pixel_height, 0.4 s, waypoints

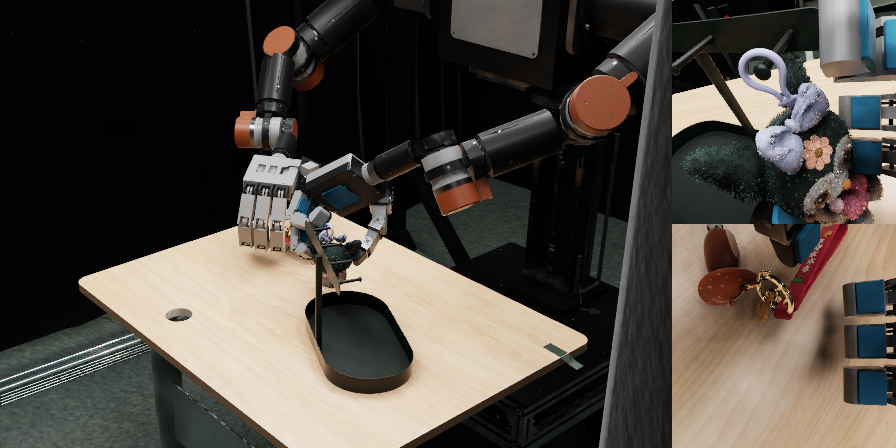R -99 881 1820, 0 100 0, 66 0 75, 33, tips -101 -65 136, -99 -112 136, -73 -127 132, -46 -140 127. L 0 805 1592, -15 59 -79, -96 10 26, 19, tips -101 58 140, -99 116 136, -72 130 133, -23 100 73. Camera 917, 0 42 91, 100 0 0

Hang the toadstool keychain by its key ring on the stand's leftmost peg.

R288243028500501500502t500500500i500500500m500500500r500500500 L333257112500500500492t499500500i500501500m500500500r500500499
